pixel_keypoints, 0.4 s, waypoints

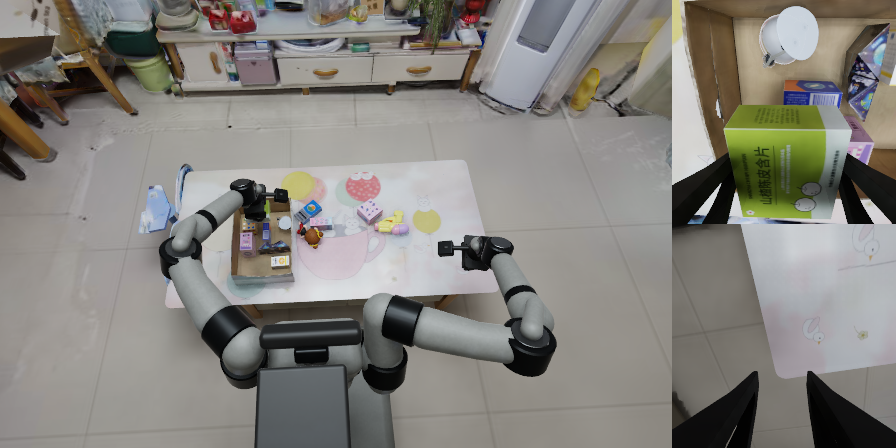R 403 120 1169, 1 45 89, 11 -89 45, 35. L -263 -46 1306, 1 42 91, 9 90 -42, 68. Camera 1296, -1 -46 -89

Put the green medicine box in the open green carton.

R643535500630573498630544502 L414465546421505542421476539
